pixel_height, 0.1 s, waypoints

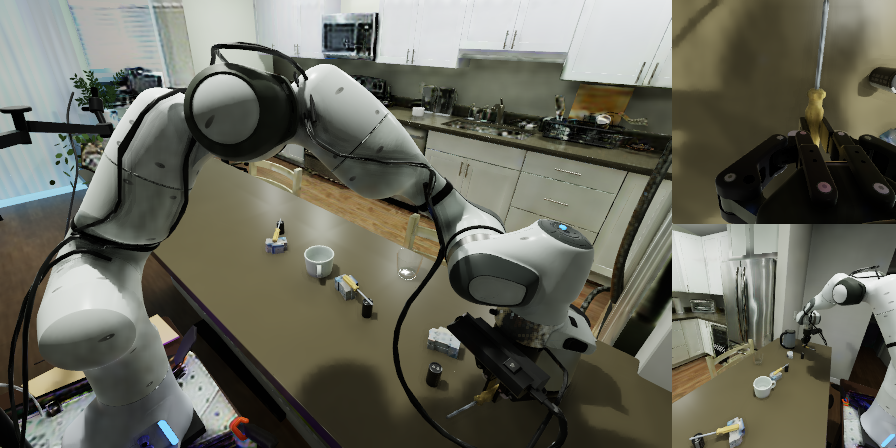R 301 558 372, -2 100 0, -44 -1 90, 18. Camera 628, 1 49 87, 100 -2 0

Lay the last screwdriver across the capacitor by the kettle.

R474360087499472499482
